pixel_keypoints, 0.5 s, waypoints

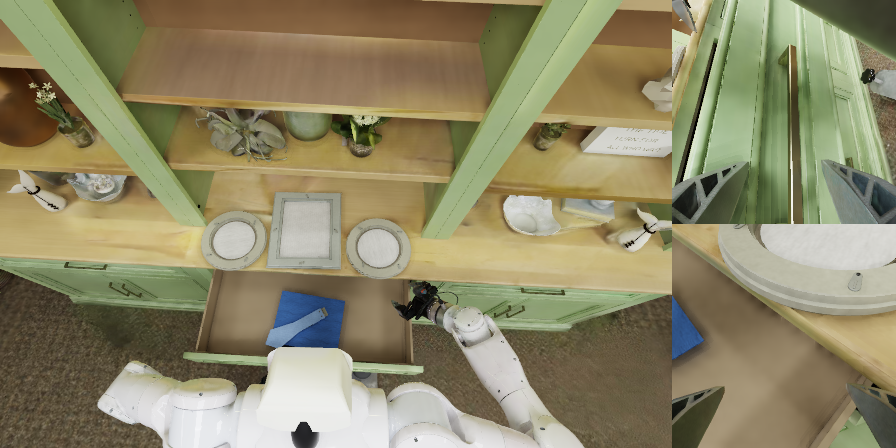R 236 247 1186, -47 -15 87, 75 -58 31, 87. L -165 512 1167, 67 -39 63, -3 84 55, 49. Camera 1353, 1 -46 -89

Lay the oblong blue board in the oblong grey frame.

R592624500557621501578591500 L418763420448739435446710441
